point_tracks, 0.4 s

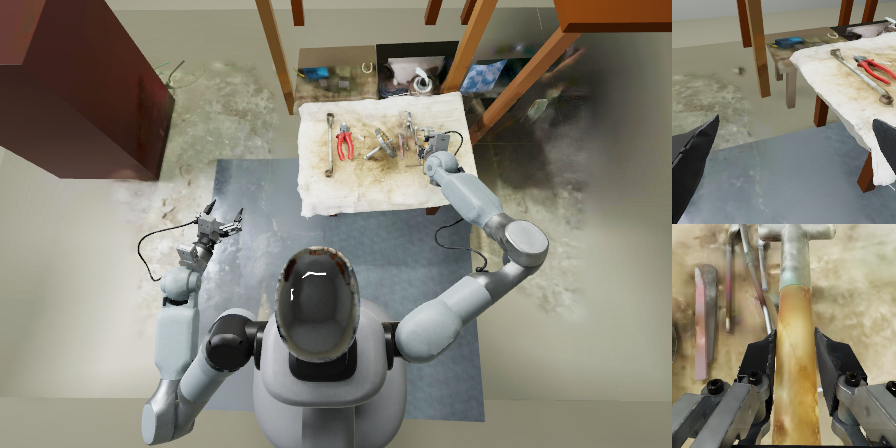R 352 -293 1361, 8 -39 92, 99 10 -5, 24. L -347 -64 1142, 28 -78 57, 96 28 -9, 92. Camera 1269, -1 -33 -94
0: (432.1, 154.9, 1.251)
1: (421.2, 147.9, 1.362)
2: (432.7, 148.9, 1.360)
10: (211.4, 233.4, 1.074)
11: (245.2, 208.9, 1.136)
12: (213.1, 199.5, 1.147)

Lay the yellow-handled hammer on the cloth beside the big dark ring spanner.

0: (432.4, 154.2, 1.248)
1: (424.6, 147.2, 1.359)
2: (429.9, 147.7, 1.358)
